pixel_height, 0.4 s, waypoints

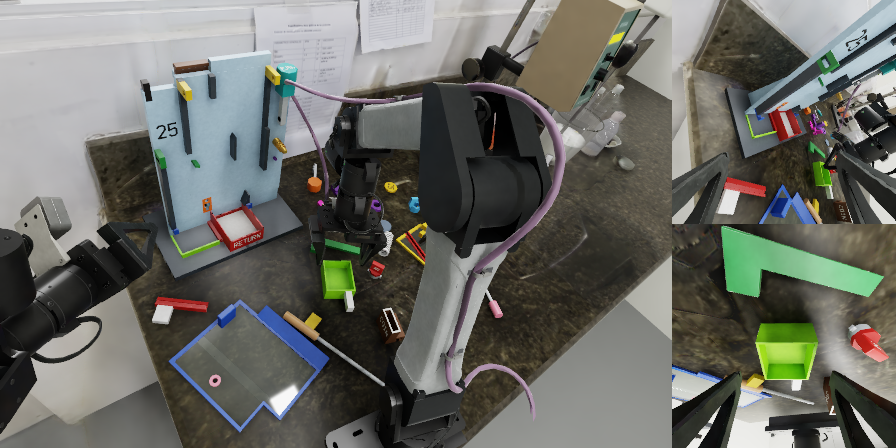R 118 538 398, 2 97 -26, 99 0 11, 73. L -194 446 308, 24 34 91, 69 -72 9, 90. Camera 597, 15 74 66, 98 -20 0

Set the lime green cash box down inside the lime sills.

R338267036503500501499 L126247151
